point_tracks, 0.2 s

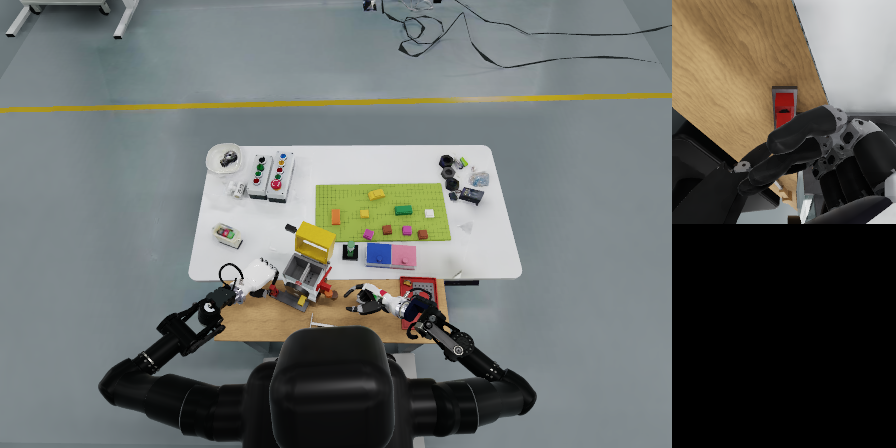R 33 236 1054, -99 0 -10, -8 -60 79, 41, tips -72 108 181, -80 176 201, -69 120 145, -87 120 134, -108 124 126. L -210 209 1141, 36 57 74, 42 -81 42, 15, tips -1 145 169, 5 186 182, 17 143 132, 32 153 122, 53 161 116. Camera 1193, 0 -45 -89
0: (385.7, 301.2, 1.066)
1: (348.0, 310.0, 1.030)
2: (345.8, 294.3, 1.078)
3: (-0.072, 0.108, 0.181)
4: (-0.080, 0.176, 0.201)
5: (-0.069, 0.120, 0.145)
6: (-0.087, 0.120, 0.134)
7: (-0.108, 0.124, 0.126)
10: (252.3, 270.4, 1.052)
11: (274.5, 283.0, 1.148)
12: (269.3, 292.4, 1.134)
13: (-0.001, 0.145, 0.169)
14: (0.005, 0.186, 0.182)
15: (0.017, 0.143, 0.132)
16: (0.032, 0.153, 0.122)
17: (0.053, 0.161, 0.116)

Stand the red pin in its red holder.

0: (385.8, 301.2, 1.066)
1: (348.1, 310.8, 1.027)
2: (345.8, 293.7, 1.080)
4: (-0.080, 0.175, 0.201)
10: (252.1, 270.7, 1.052)
11: (276.0, 280.4, 1.153)
12: (267.4, 295.6, 1.129)
13: (-0.001, 0.140, 0.171)
14: (0.005, 0.194, 0.183)
